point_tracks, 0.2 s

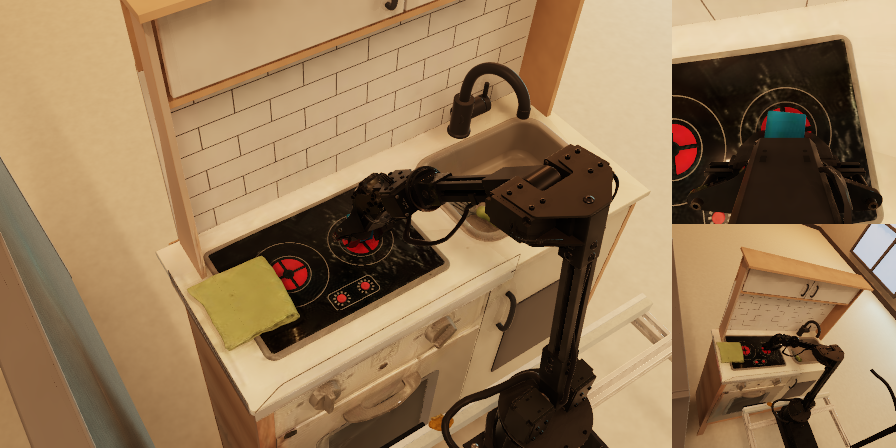R 37 13 997, -17 31 94, 92 -30 26, 31. Camera 799, 1 -65 -76
0: (383.7, 203.4, 0.885)
1: (345.9, 239.4, 0.990)
2: (380.6, 227.8, 1.004)

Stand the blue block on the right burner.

0: (383.1, 208.2, 0.888)
1: (356.4, 239.9, 0.998)
2: (369.9, 235.3, 1.003)
